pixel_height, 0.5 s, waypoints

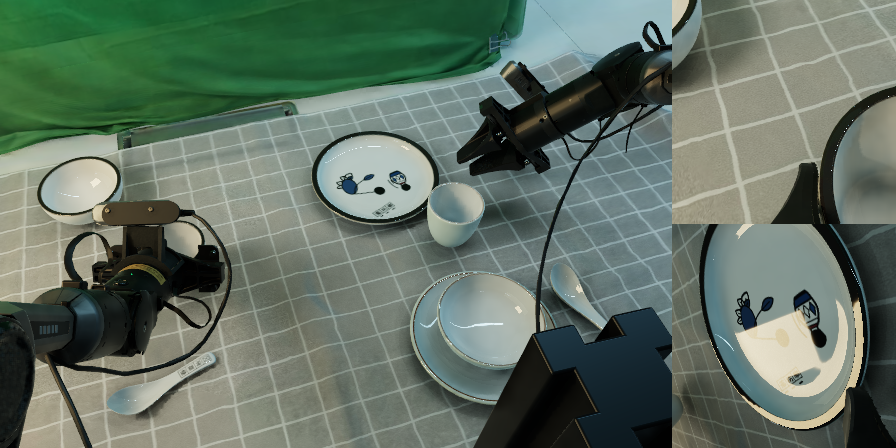R 193 596 605, -71 70 7, 70 71 -7, 25. L -197 598 439, 2 62 79, 100 -1 -2, 73. Camera 661, 0 77 63, 100 0 0

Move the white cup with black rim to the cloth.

R472160066500500500501 L178264052497500500459
